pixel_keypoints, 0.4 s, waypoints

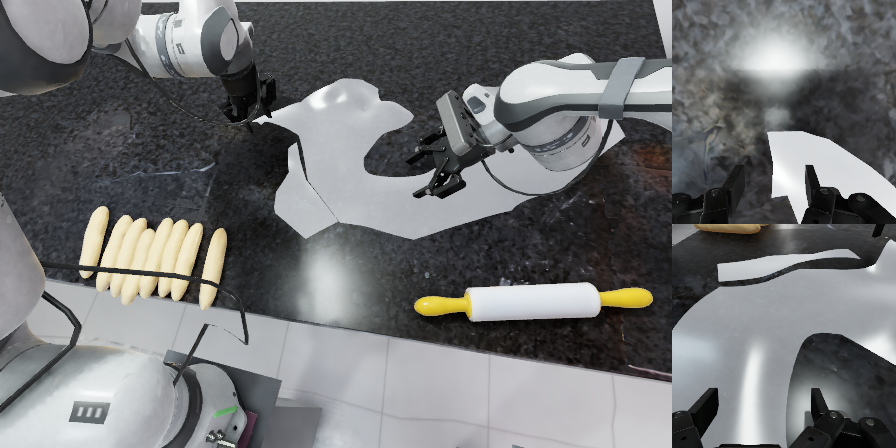R 159 -96 803, -68 40 62, -11 -89 45, 80. L -185 -246 916, 13 45 88, 77 -61 20, 54. Camera 717, -13 -43 -89

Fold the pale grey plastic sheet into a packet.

R626388500580461502571405498 L407291510437334510411362510
